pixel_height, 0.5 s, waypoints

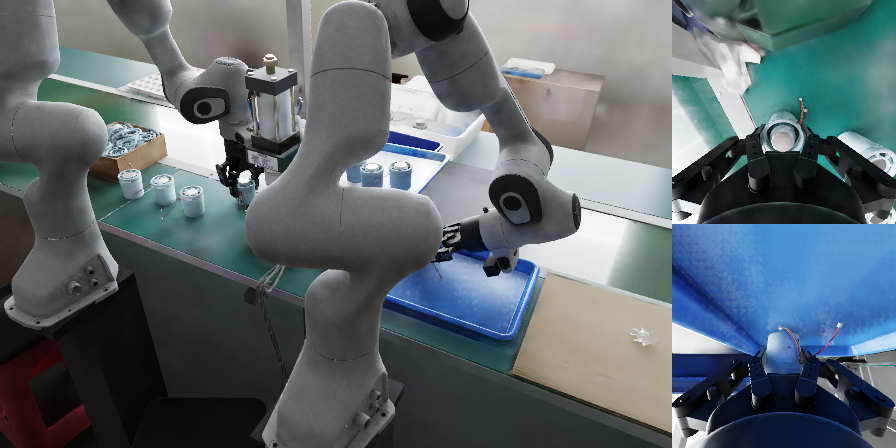R 191 717 958, -74 54 41, -49 0 -87, 51. L -240 716 1210, 0 100 0, -75 0 -66, 51. Camera 744, 0 57 82, 100 1 0

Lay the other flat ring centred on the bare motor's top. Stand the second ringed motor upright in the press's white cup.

R427241042500500499529 L245188028495500496529
